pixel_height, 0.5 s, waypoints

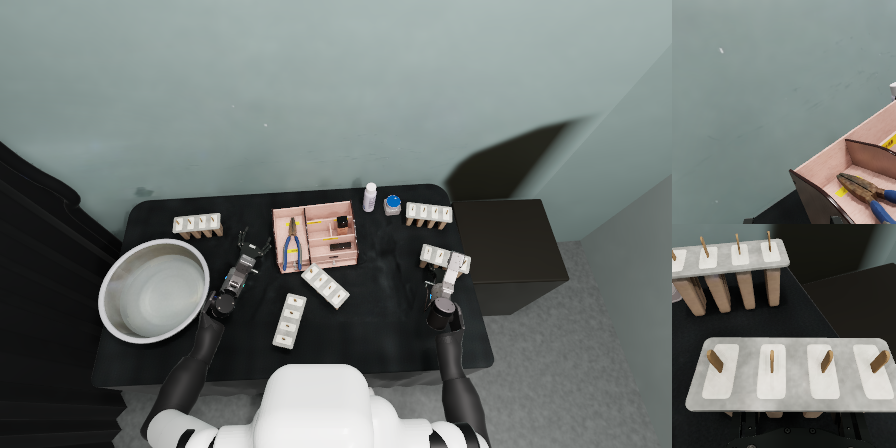R 363 1166 461, 27 55 79, 95 0 -32, 62. L -261 1081 535, 29 8 95, 88 38 -30, 72. Camera 1227, 0 88 47, 100 0 0

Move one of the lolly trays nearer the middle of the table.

R441264084500491500459
